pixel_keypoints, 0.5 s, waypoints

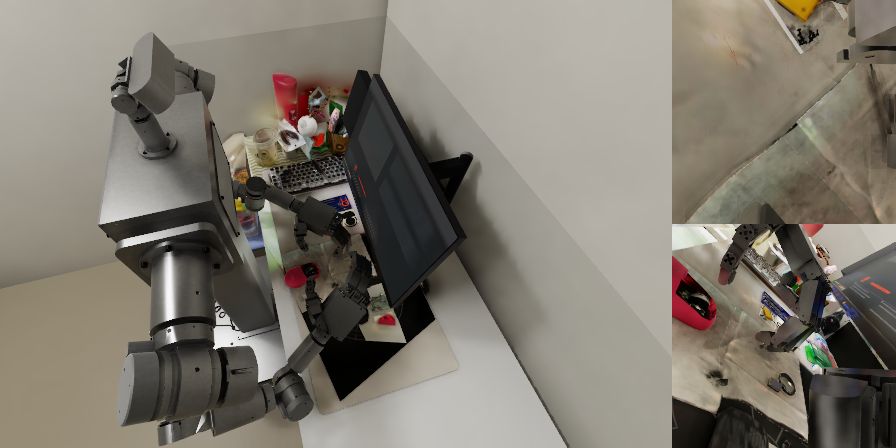R -6 144 903, -25 -52 82, -94 33 -8, 110, tips -62 -34 151, -95 -159 147, -71 -178 144, -6 -90 64. L -50 73 1090, -21 72 66, 97 10 20, 85, tips -59 67 139, -76 160 130, -56 189 129, -11 105 32. Camera 973, 0 -57 -82

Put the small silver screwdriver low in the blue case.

R510625500521565501475591500t500500500i501501500m500501500r500500500 L485494500495535501462531499t500500500i500499500m499502500
